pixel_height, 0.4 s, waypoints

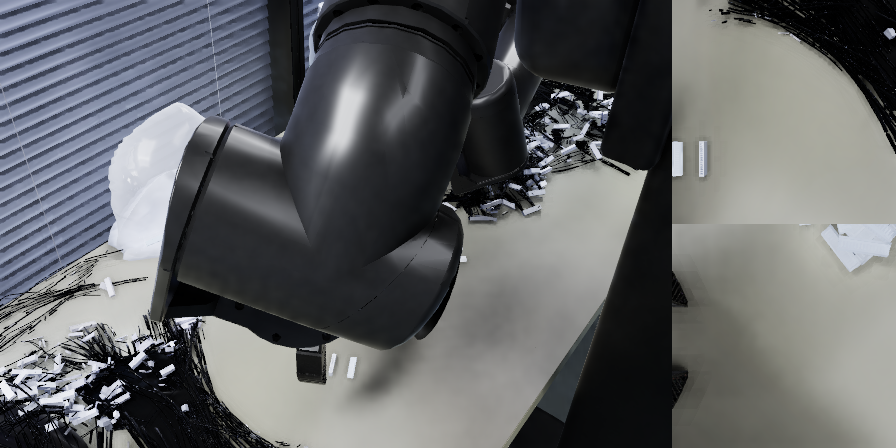R 92 694 722, 0 100 0, 100 0 10, 41. L -15 627 549, 0 100 -1, 16 1 99, 105. Camera 707, 0 63 78, 100 0 0

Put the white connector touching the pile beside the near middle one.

R402284022500500500502 L324350081500501501500
